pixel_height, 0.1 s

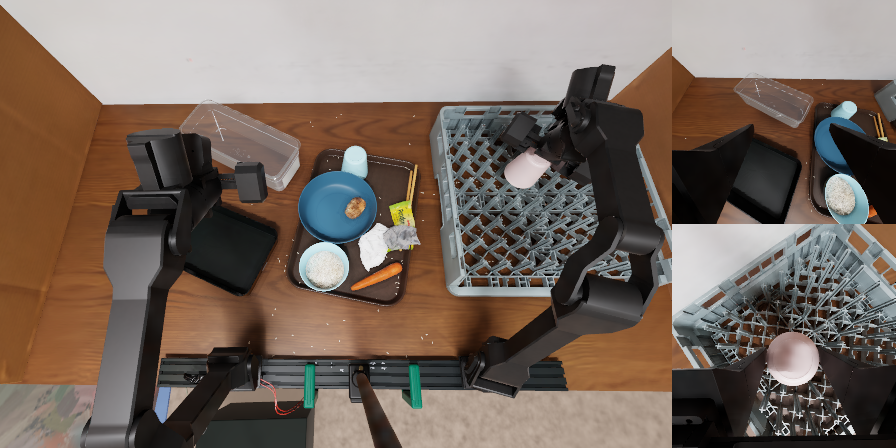R 433 606 382, 26 90 36, 80 1 -60, 56. L -215 491 285, 0 66 75, 100 -1 1, 86. Camera 798, -2 94 35, 100 2 0

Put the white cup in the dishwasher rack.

R536161178500498500490 L221170307500500500500
